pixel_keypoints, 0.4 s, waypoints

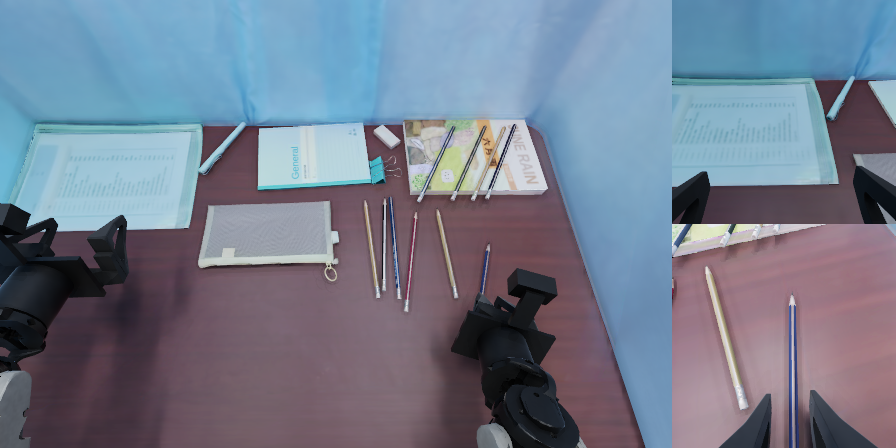R 223 115 509, 22 -39 89, 96 27 -12, 24. L -327 2 454, -3 -68 73, 100 -1 3, 89. Camera 553, 0 -43 -90

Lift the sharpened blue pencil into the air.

R667718530635619525667633524
